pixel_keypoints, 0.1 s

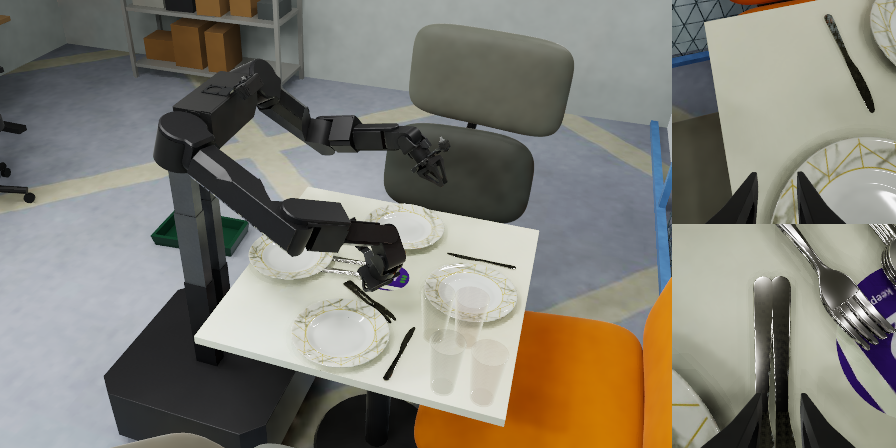R 90 170 1834, -27 52 81, 81 -33 48, 22. L 331 -132 2092, 60 80 3, -57 46 -68, 22. Camera 1221, 0 -83 -56

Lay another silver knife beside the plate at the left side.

R547563501526599499540588502 L582391500603440501607434498
